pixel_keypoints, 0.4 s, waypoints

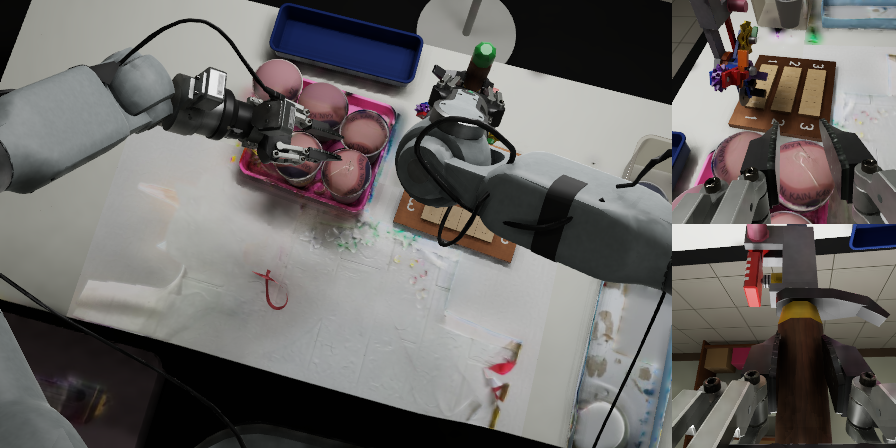R 186 -195 1109, 24 -47 85, -94 -34 8, 28. L 0 -108 1167, 83 19 52, -8 97 -22, 26. Camera 1317, 0 -22 -97

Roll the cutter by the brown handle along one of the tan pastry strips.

R630331512644292514631284511 L426354500499411500501361500
